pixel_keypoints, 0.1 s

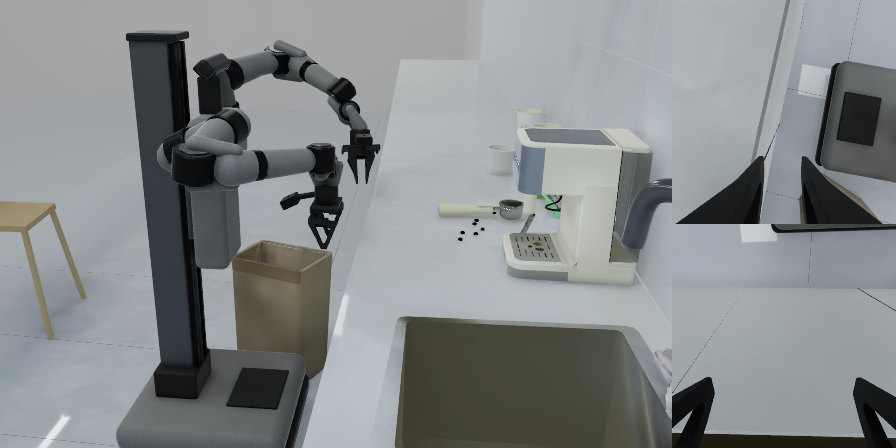R -23 34 1621, 0 94 33, 13 -33 94, 89. L 70 -121 1827, 3 99 -10, -100 2 -6, 23. Camera 573, 0 -94 -34

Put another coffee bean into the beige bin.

L525369496518433494536433494
